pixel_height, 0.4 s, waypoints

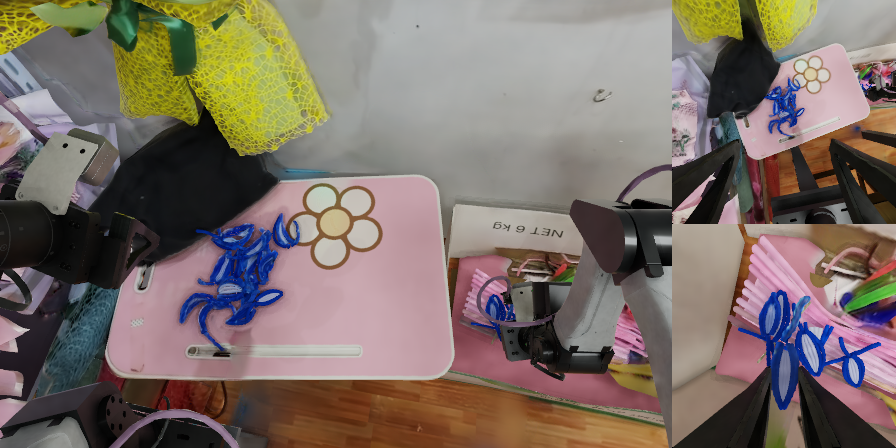R 260 894 185, -4 95 31, 99 0 13, 26. L -283 402 203, 19 88 45, 93 -1 -37, 89. Camera 1030, -9 89 44, 99 10 0

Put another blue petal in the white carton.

R513317136512497502514 L113229628500500500501
